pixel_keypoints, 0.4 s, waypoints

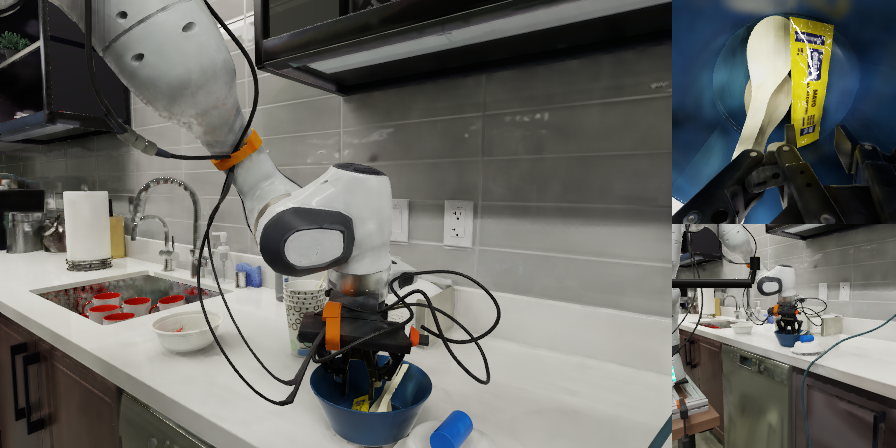R 35 255 601, 2 94 33, -98 -4 19, 36. Camera 344, 0 -100 -9

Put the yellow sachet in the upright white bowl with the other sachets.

R523666505545766505506759506
